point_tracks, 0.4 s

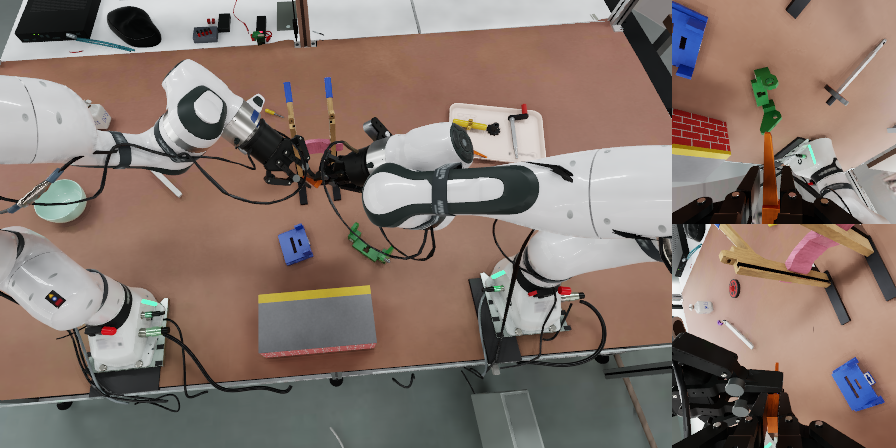R -33 -105 881, -67 8 74, 67 51 55, 12. L -64 -105 908, 69 51 51, 59 -81 1, 21. Camera 1050, -1 -42 -91
0: (359.1, 168.3, 0.792)
1: (316.6, 173.8, 0.872)
2: (326.4, 181.9, 0.889)
10: (269.1, 147.8, 0.847)
11: (314.0, 172.3, 0.909)
12: (303.6, 186.3, 0.908)

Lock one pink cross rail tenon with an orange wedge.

0: (359.2, 168.2, 0.792)
1: (318.5, 175.4, 0.875)
2: (324.6, 180.4, 0.886)
10: (262.0, 142.1, 0.838)
11: (308.5, 166.3, 0.900)
12: (296.7, 182.3, 0.899)
